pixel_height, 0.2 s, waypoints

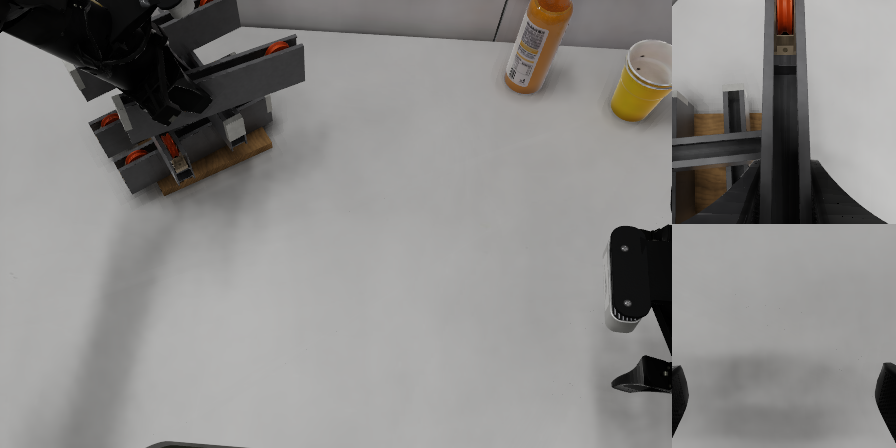R 272 581 197, -26 97 1, 16 3 99, 98. L -148 523 433, 51 83 21, 47 -6 -88, 21. Camera 687, 0 88 47, 100 0 0

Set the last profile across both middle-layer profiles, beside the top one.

R625329106500500500501 L169073178505493500479
